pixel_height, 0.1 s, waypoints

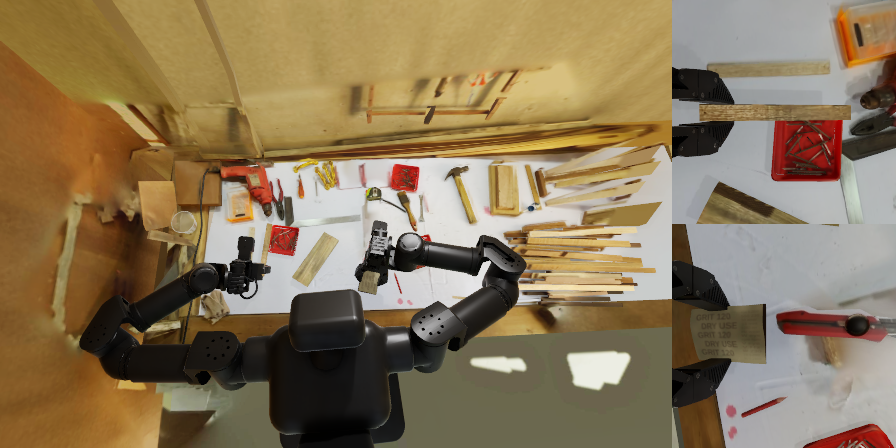R 113 1181 153, -7 95 -31, 98 1 -21, 59. L -287 1185 198, 1 98 21, 99 1 -10, 21. Camera 1254, -1 95 30, 100 1 0

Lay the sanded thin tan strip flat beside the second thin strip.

R378284060501491499488 L257268055500501499487
